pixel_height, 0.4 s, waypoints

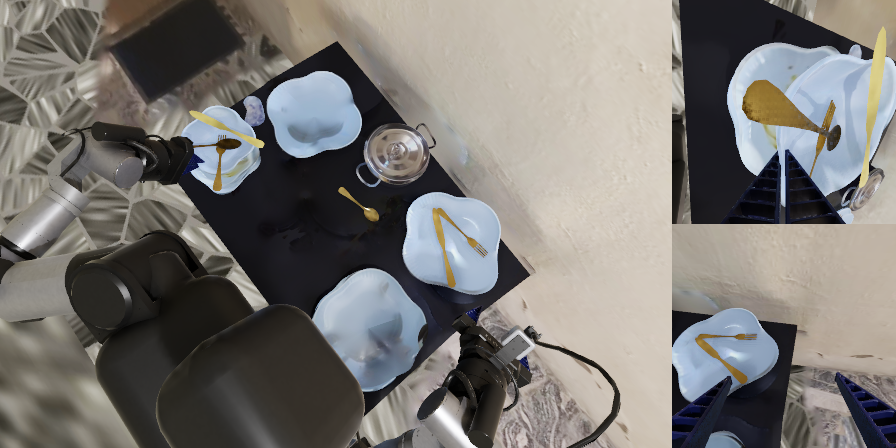R 338 880 9, 54 59 61, 73 4 -68, 103. L -341 975 410, 29 88 38, 55 -48 68, 6. Camera 1098, 0 97 25, 100 0 0

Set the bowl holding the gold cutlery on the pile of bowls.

L199166107500498500494
